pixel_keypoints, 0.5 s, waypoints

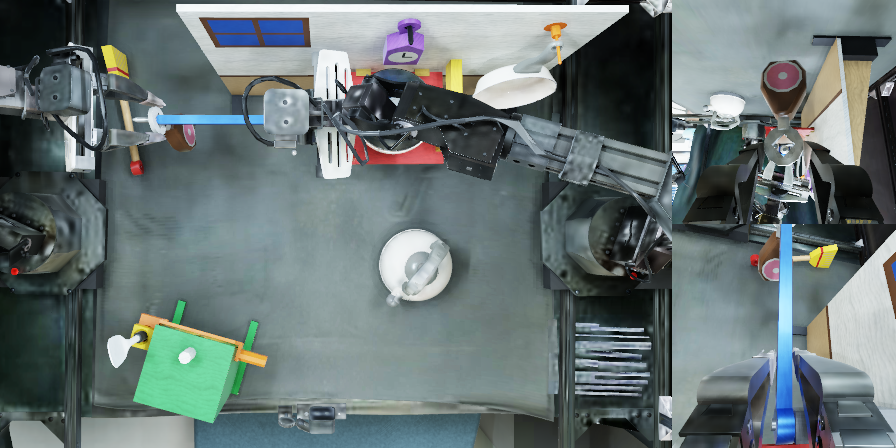R -67 -142 672, -68 -11 72, -2 -99 -17, 13. L -242 -140 662, 81 0 58, -2 -100 4, 38. Camera 868, 2 -2 -100

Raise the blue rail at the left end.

R513339500452356499451334502 L225324491327320487327366488
